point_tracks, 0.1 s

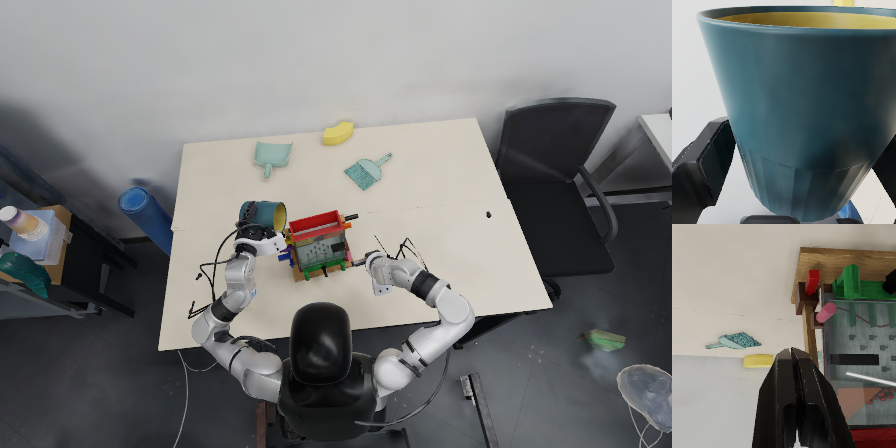R 93 92 1030, -17 -14 98, -95 28 -13, 0. L -195 -22 923, 12 -77 63, 14 64 76, 79. Camera 1110, -2 -48 -88
0: (380.7, 266.7, 0.913)
1: (371.8, 255.2, 1.032)
2: (365.2, 257.2, 1.029)
10: (247.2, 254.0, 0.848)
11: (265.6, 227.7, 0.961)
12: (254.2, 202.4, 0.886)

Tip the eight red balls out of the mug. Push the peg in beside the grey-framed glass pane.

0: (380.7, 266.7, 0.913)
1: (371.7, 255.2, 1.032)
2: (365.2, 257.2, 1.029)
10: (238.0, 261.2, 0.862)
11: (257.0, 229.7, 0.958)
12: (246.5, 215.6, 0.916)
